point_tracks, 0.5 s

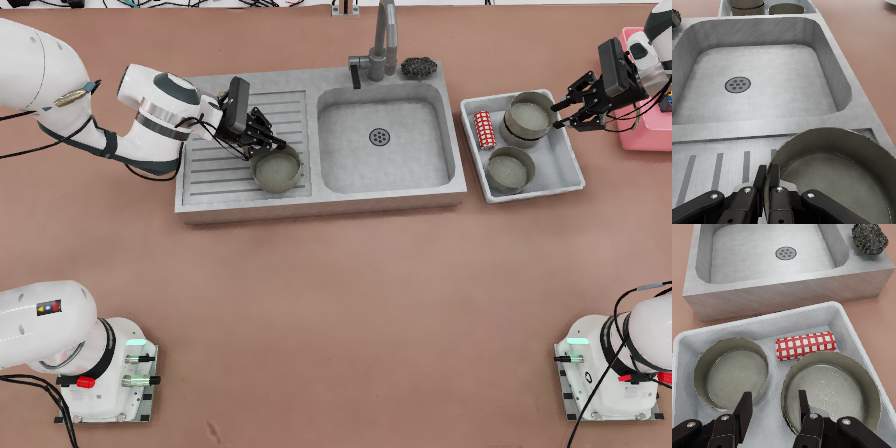R 508 -247 1038, -61 24 75, 7 -93 35, 43. L -132 -187 1066, 77 24 59, -1 93 -36, 8. Camera 1037, -1 -36 -93
0: (614.3, 92.2, 0.947)
1: (559.4, 128.0, 1.027)
2: (556.6, 104.6, 1.049)
10: (233.5, 125.9, 0.996)
11: (279.4, 149.6, 1.061)
12: (280.0, 139.4, 1.071)

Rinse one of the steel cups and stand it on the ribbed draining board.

0: (615.6, 91.0, 0.964)
1: (562.2, 127.5, 1.042)
2: (558.4, 104.7, 1.064)
10: (233.3, 126.5, 0.997)
11: (279.2, 148.7, 1.064)
12: (279.6, 141.3, 1.072)
